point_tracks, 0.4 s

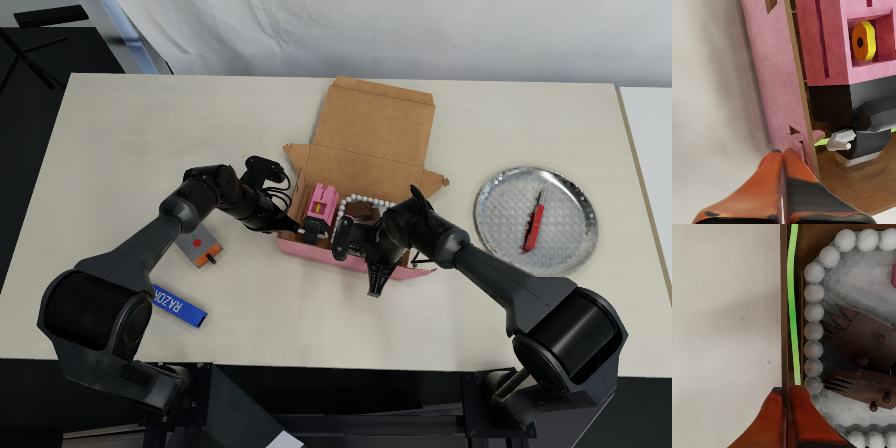R 73 73 831, -14 36 92, 24 -89 39, 3. L -116 2 863, 34 28 90, 86 30 -42, 0. Camera 885, 0 -37 -93
0: (390.0, 241.7, 0.721)
1: (372.7, 267.2, 0.827)
2: (375.1, 256.3, 0.836)
10: (246.6, 205.6, 0.755)
11: (282.0, 226.4, 0.859)
12: (274.0, 223.4, 0.867)

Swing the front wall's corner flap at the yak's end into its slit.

0: (387.1, 242.9, 0.724)
1: (369.9, 266.6, 0.831)
2: (371.9, 257.0, 0.839)
10: (252.6, 207.0, 0.758)
11: (287.4, 227.3, 0.861)
12: (279.4, 224.4, 0.869)
